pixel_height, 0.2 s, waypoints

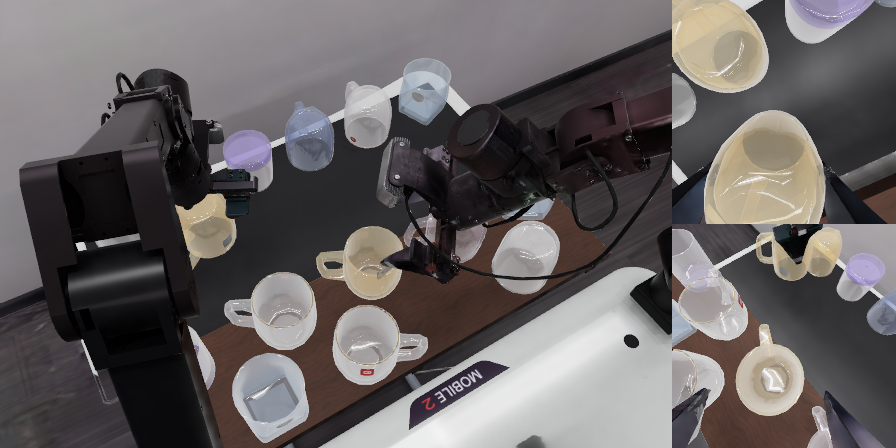R 76 599 387, -67 73 11, 18 2 98, 87. L -182 672 461, 1 98 21, 100 -2 2, 77. Camera 785, 0 83 55, 100 0 0

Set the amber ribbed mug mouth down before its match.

R401240171502499494501 L203214109499502502459
